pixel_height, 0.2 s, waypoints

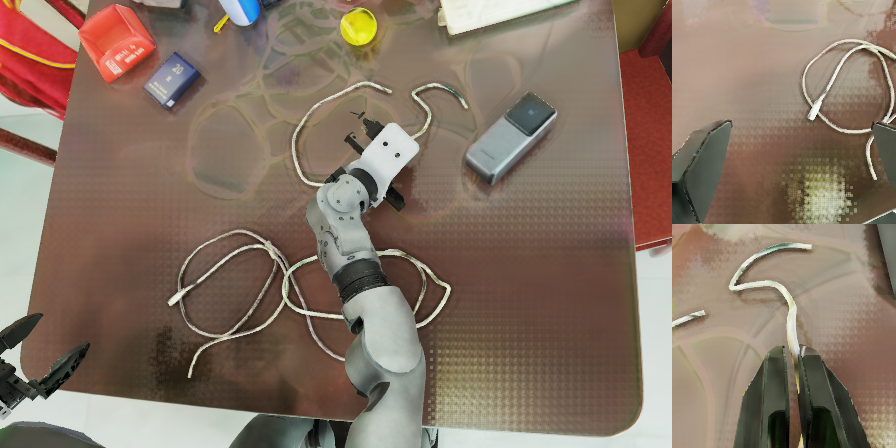R -56 678 282, 45 59 67, 66 29 -69, 4. L -491 564 21, 37 58 72, 90 -4 -43, 82. Camera 727, -21 95 25, 98 22 0

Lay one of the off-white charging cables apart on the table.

R405156031499500501496 L058335163500500500500
